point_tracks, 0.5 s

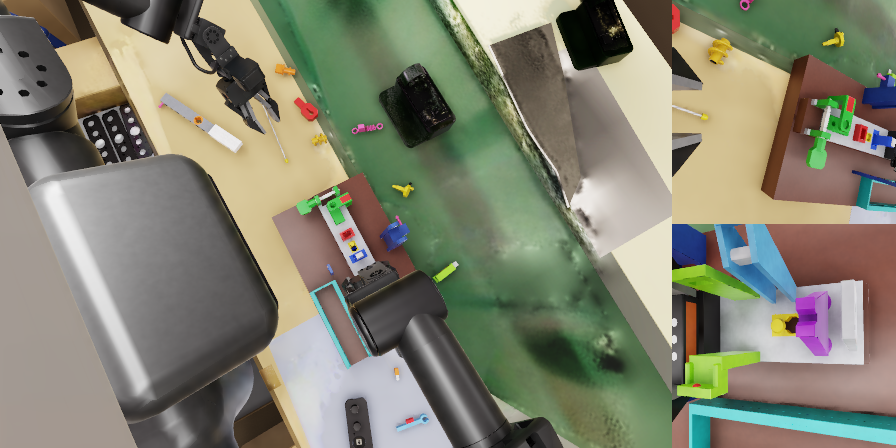R 62 111 859, -12 -5 99, -89 45 -8, 64. L -151 -223 875, 42 58 70, -72 68 -12, 33. Camera 973, 0 -18 -98
0: (377.4, 287.4, 0.740)
1: (382.2, 266.8, 0.862)
2: (347.6, 284.9, 0.855)
10: (233.6, 75.5, 0.791)
11: (257.5, 129.5, 0.872)
12: (275.7, 113.6, 0.878)

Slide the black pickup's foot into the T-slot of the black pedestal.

0: (378.5, 286.6, 0.740)
1: (381.0, 267.2, 0.862)
2: (350.6, 283.2, 0.856)
10: (233.6, 75.4, 0.791)
11: (257.6, 129.3, 0.872)
12: (275.5, 113.7, 0.878)
